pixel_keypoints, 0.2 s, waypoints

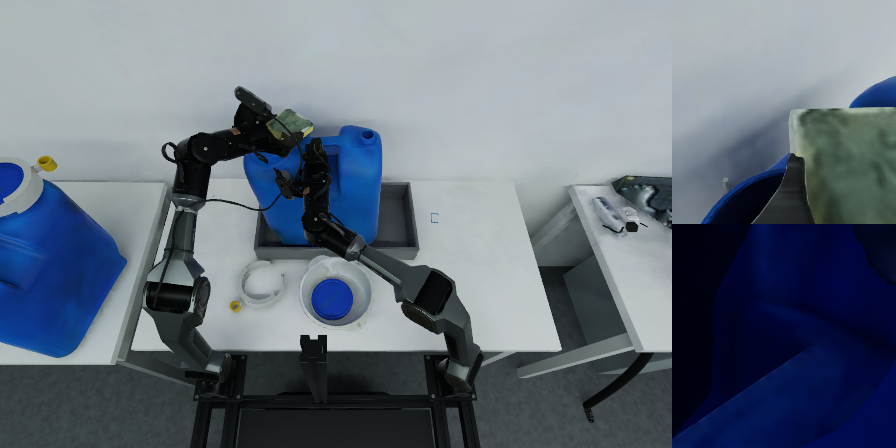R -46 -185 831, -2 -86 52, -15 -51 -85, 18. L -111 -215 784, 63 -39 67, 73 58 -35, 72. Camera 996, 2 -51 -86

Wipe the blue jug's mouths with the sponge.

R480445497481391493479377500 L405370509459367514435342509
